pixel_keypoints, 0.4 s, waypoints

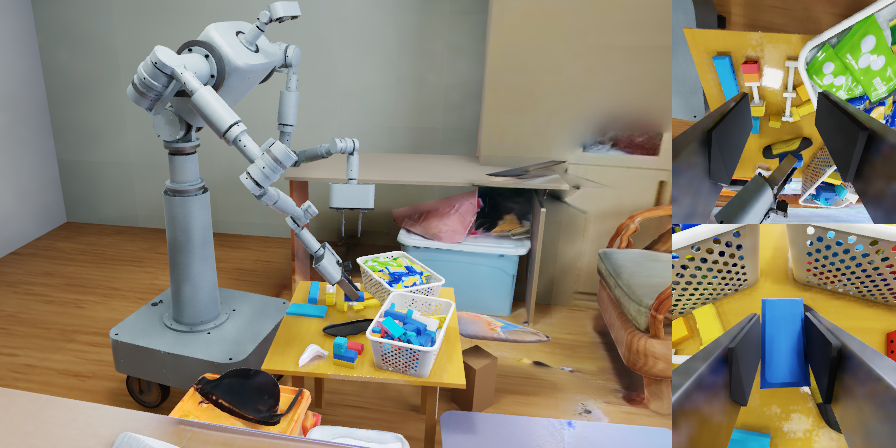R 59 223 1943, 63 74 24, -4 34 -94, 31. L 53 30 2143, -2 99 15, 100 3 -4, 50. Camera 983, 0 -94 -34

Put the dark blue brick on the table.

R486587523508620520508629526 L516463500527513499504512500
